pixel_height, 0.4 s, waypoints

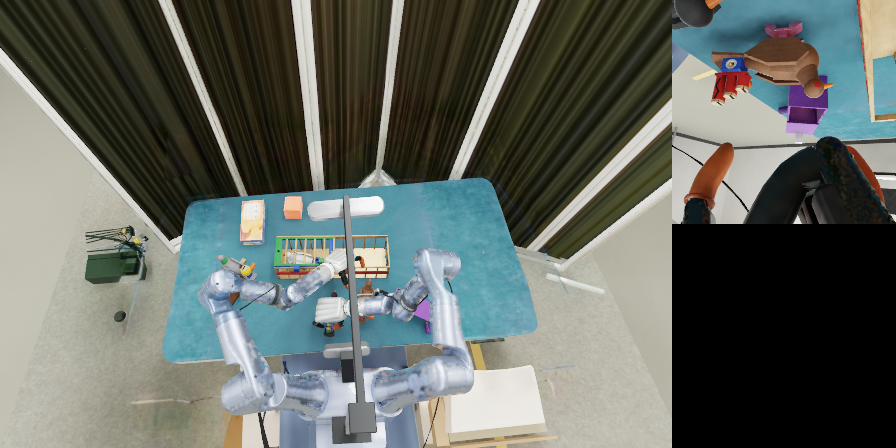R -49 1231 319, -9 80 -59, -99 -3 12, 28, tips -37 93 115, -58 117 140, -43 77 79, -57 76 66, -73 78 57. L 48 1180 478, 66 65 -37, 44 6 90, 86, tips 19 75 136, 32 153 142, 30 84 80, 44 81 69, 59 84 56. Camera 1354, -2 86 51, 100 2 0

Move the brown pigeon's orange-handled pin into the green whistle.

R331327136518483501506t500500499i500500500l500500500 L356277174500500500505t500501500i500499500l500500500
